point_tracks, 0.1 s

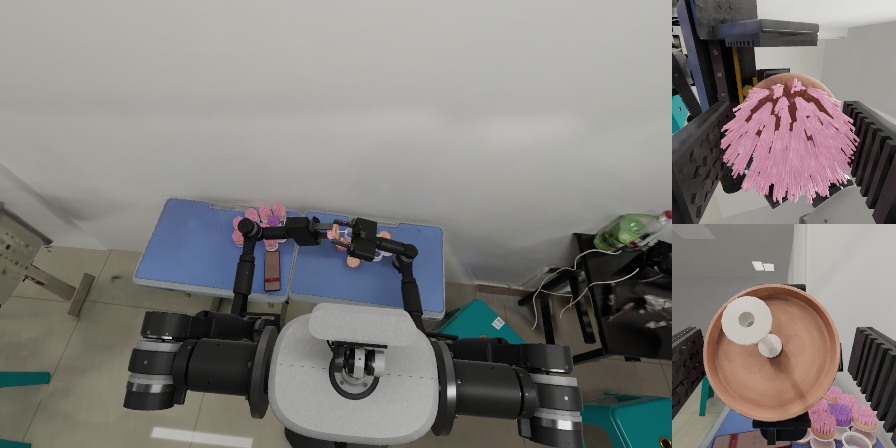R 0 26 1194, -94 -25 -23, 11 -86 50, 70. L -16 24 1194, 96 -4 -29, -27 -50 -82, 49. Camera 1301, 1 -50 -87
0: (368.5, 240.4, 1.221)
1: (334.6, 243.5, 1.171)
2: (337.5, 220.5, 1.216)
10: (298.6, 232.1, 1.229)
11: (328.2, 225.8, 1.165)
12: (334.0, 235.8, 1.222)

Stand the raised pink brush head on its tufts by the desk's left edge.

0: (368.5, 240.4, 1.221)
1: (334.6, 243.4, 1.171)
2: (337.5, 220.5, 1.216)
10: (298.9, 231.7, 1.228)
11: (328.9, 225.9, 1.167)
12: (334.1, 234.9, 1.219)
